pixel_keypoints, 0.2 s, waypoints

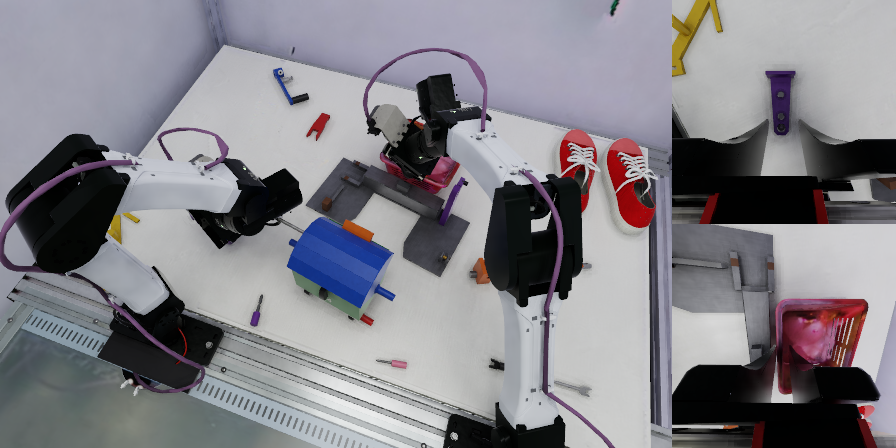R 152 -115 943, -34 8 94, 51 -83 25, 19. L -224 -1 893, -54 -10 84, 68 -63 37, 47. Camera 800, 1 -53 -85

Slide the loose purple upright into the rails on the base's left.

R604401500567432499577405501 L405504505395481503372510505
